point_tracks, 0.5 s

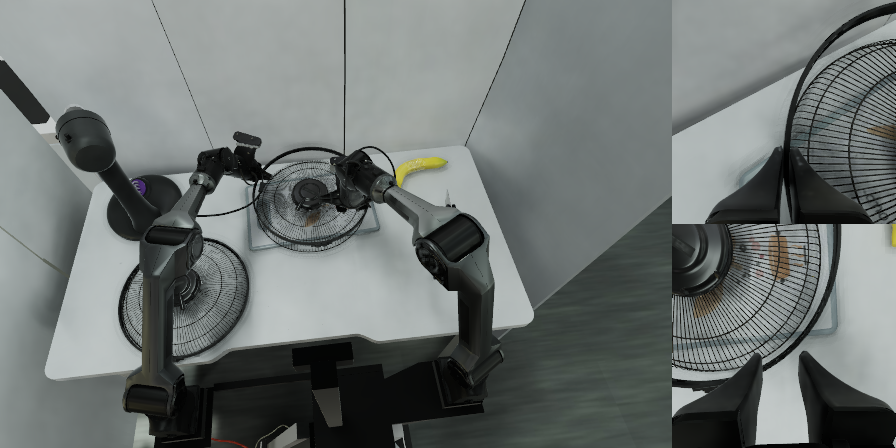R 38 -41 968, 1 32 95, 99 -10 3, 26. L -220 -148 1114, 26 0 96, 91 32 -25, 5. Camera 940, -2 -53 -85
0: (352.8, 188.5, 0.854)
1: (342.1, 208.7, 0.967)
2: (360.4, 206.8, 0.968)
10: (238.4, 166.7, 0.998)
11: (263.3, 173.9, 1.110)
12: (255.8, 171.4, 1.117)

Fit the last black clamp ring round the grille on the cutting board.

0: (362.8, 186.3, 0.897)
1: (357.9, 199.8, 1.016)
2: (374.2, 205.6, 1.006)
10: (238.2, 166.6, 0.996)
11: (262.7, 173.5, 1.109)
12: (256.0, 171.2, 1.115)
